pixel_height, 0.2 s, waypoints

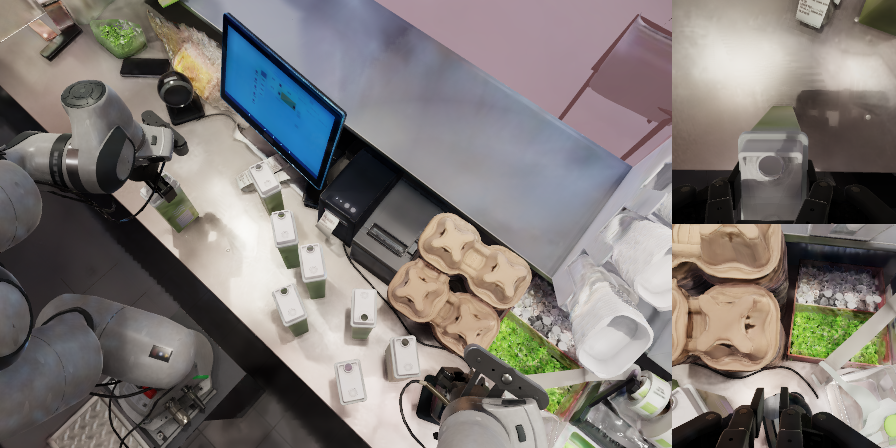R 239 827 50, 30 87 39, 82 -2 -58, 17. L -401 938 469, 0 100 0, 75 0 -66, 53. Camera 1106, 0 92 38, 100 0 0

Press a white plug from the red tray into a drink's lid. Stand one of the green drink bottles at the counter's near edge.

R457364313508494497483 L161189169500501501460
